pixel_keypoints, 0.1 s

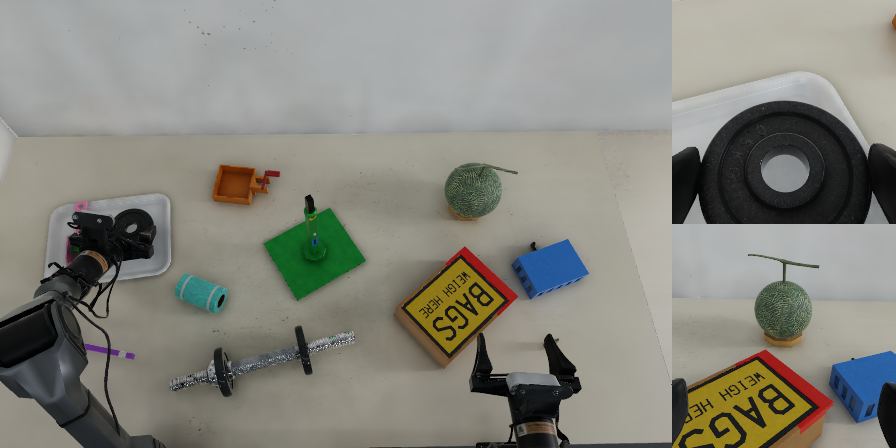R 294 195 848, 2 -77 64, 100 1 -2, 105. L -435 10 1089, 14 -46 87, 99 15 -8, 94. Camera 1046, 0 -43 -90

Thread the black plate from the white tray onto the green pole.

R695784498642674502718678501 L267543496314503498280495493
